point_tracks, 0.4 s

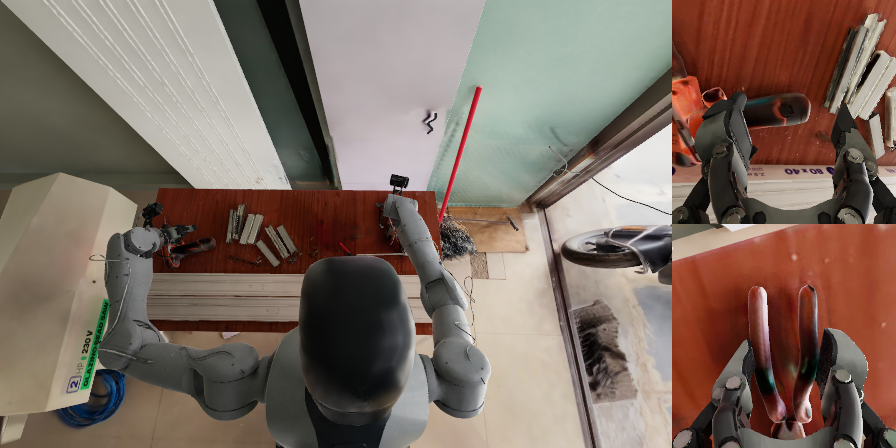R 239 -64 1307, 11 -6 99, 97 21 -10, 56. L -550 27 1189, 21 -14 97, 88 -39 -25, 68. Camera 1237, -2 -35 -94
0: (397.5, 208.4, 1.188)
1: (386.0, 206.2, 1.311)
2: (404.6, 210.1, 1.304)
10: (162.3, 237.1, 1.073)
11: (195.5, 226.5, 1.178)
12: (177.1, 235.9, 1.200)

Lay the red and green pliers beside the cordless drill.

0: (391.5, 204.2, 1.140)
1: (377.0, 201.1, 1.254)
2: (385.3, 203.7, 1.261)
10: (186.9, 237.4, 1.079)
11: (221.2, 221.5, 1.156)
12: (208.6, 232.6, 1.204)
